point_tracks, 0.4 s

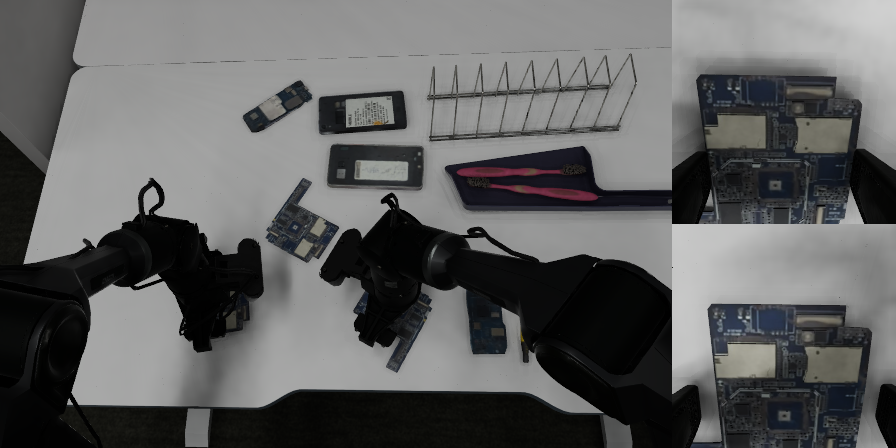R 85 115 874, 9 42 90, 51 -80 32, 93. L -176 121 890, 8 44 90, 13 89 -45, 74. Camera 858, -8 -42 -91
0: (394.6, 275.4, 0.765)
1: (376.0, 338.8, 0.855)
2: (413.8, 272.1, 0.892)
10: (191.0, 277.3, 0.783)
11: (216.3, 338.4, 0.869)
12: (213.7, 277.2, 0.911)

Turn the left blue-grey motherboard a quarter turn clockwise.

0: (395.3, 275.9, 0.766)
1: (381.9, 329.9, 0.861)
2: (409.7, 280.7, 0.888)
10: (190.8, 276.9, 0.782)
11: (216.5, 344.7, 0.864)
12: (213.3, 270.6, 0.915)
